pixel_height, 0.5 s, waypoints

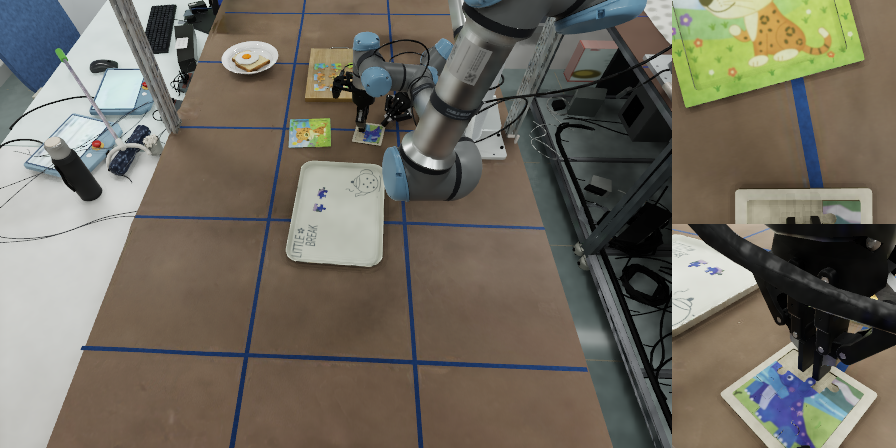R 159 966 1134, -65 64 -40, -53 0 85, 0. L 78 957 1102, 0 100 0, 22 0 97, 14. Camera 984, -1 81 59, 100 1 0

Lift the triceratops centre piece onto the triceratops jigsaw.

R385123018500500500501 L362129017500500500501
